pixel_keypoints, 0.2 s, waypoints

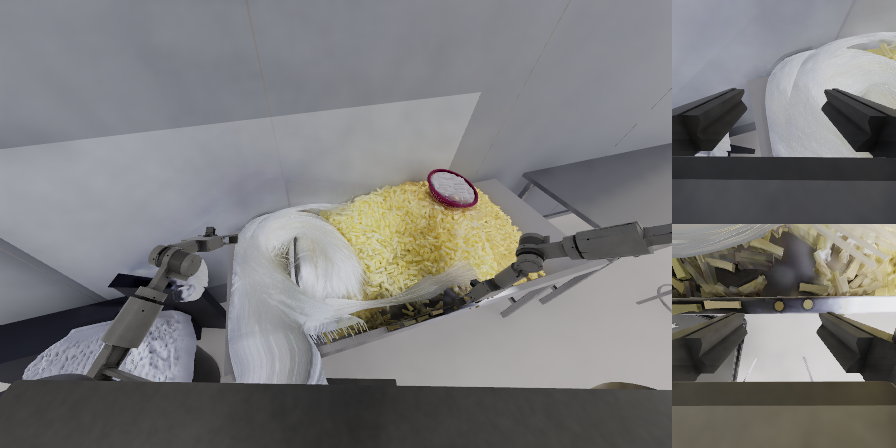R 515 313 902, -4 59 80, 96 -19 19, 71. L -454 53 943, 2 -9 100, 100 0 -2, 74. Base. Camera 990, 0 -67 -74

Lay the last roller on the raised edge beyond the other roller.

R645605466617624471639615474 L375526500 B500500500
